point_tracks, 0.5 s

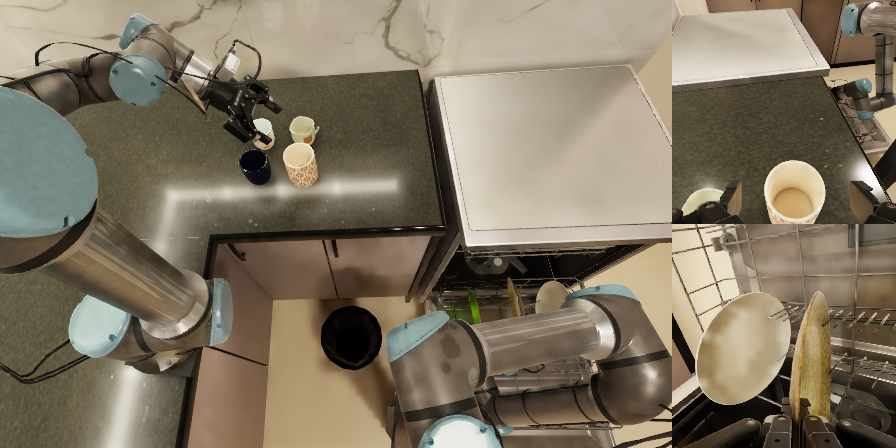R 620 311 1161, 59 -14 80, -79 13 60, 7. L -140 -224 813, 74 40 54, -17 89 -42, 88. Camera 1662, -7 -44 -89
0: (517.6, 332.5, 1.065)
1: (528.5, 318.6, 1.153)
2: (519.4, 318.3, 1.169)
10: (228.4, 95.6, 0.748)
11: (269.4, 145.4, 0.790)
12: (280.9, 109.4, 0.836)

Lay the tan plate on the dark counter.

0: (520.0, 330.1, 1.029)
1: (529.8, 315.9, 1.118)
2: (522.8, 315.6, 1.130)
10: (228.3, 95.6, 0.748)
11: (269.4, 145.4, 0.790)
12: (280.9, 109.4, 0.836)
